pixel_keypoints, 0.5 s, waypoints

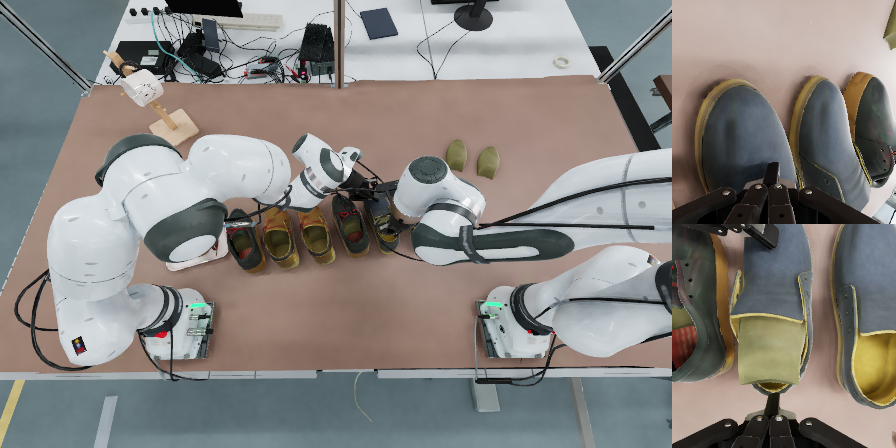R 186 28 831, 3 38 93, 97 -22 6, 0. L 142 -92 949, 70 37 60, 71 -41 -58, 0. Camera 931, -1 -35 -94

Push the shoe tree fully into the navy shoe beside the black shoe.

R566491504555515503561512503 L516442509542462506535468512
